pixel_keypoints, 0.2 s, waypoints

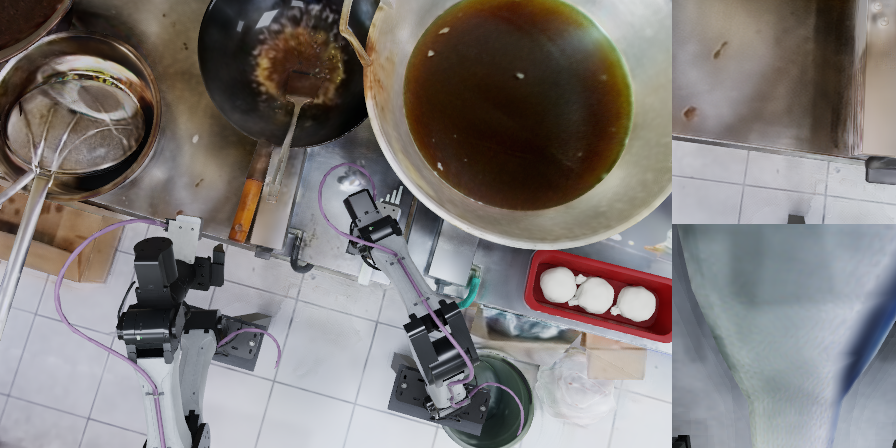R 84 52 1350, 2 12 99, 96 28 -5, 57. L -259 41 1106, 9 -47 88, 99 15 -2, 89. Camera 1384, 0 -12 -99

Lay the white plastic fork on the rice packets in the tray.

R541529511523530510553544511 L339587500390539500330526500
